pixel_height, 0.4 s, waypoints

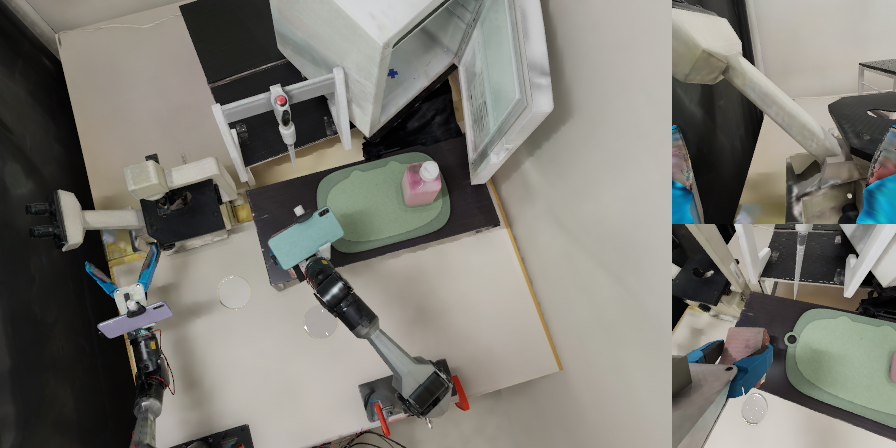R -108 1323 226, -31 80 51, 86 2 50, 86. L -518 1315 207, -31 -1 95, 94 12 31, 142. Camera 1534, 0 98 20, 100 0 0

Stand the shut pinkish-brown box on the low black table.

R293241201504500500542 L122252218
